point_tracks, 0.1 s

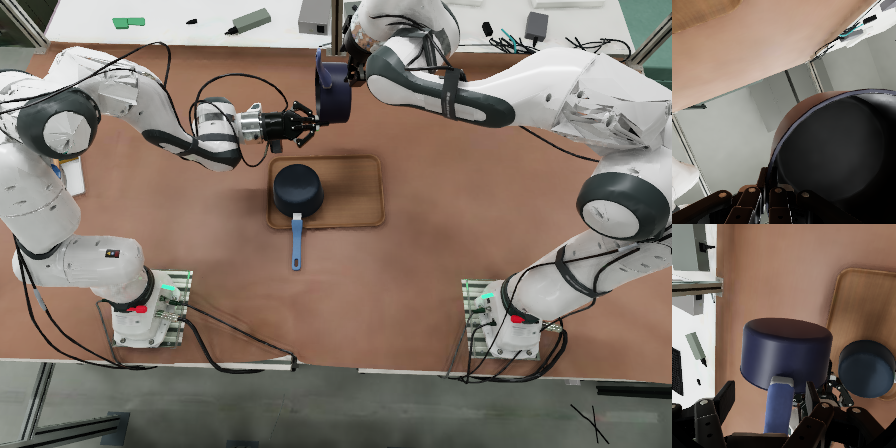R 24 -380 914, -25 -1 97, 13 99 4, 70. L -32 -285 1072, 99 -9 8, -9 -100 -1, 6. Camera 1153, 1 -38 -93
0: (361.7, 42.6, 0.798)
1: (343.6, 46.1, 0.912)
2: (348.5, 84.0, 0.916)
10: (281.6, 125.9, 1.063)
11: (324.0, 118.1, 1.072)
12: (324.9, 127.3, 1.073)

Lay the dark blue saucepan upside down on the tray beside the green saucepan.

0: (361.2, 42.1, 0.800)
1: (343.1, 45.9, 0.914)
2: (348.0, 83.5, 0.918)
10: (287.1, 121.2, 1.046)
11: (329.8, 110.5, 1.045)
12: (330.9, 117.8, 1.045)
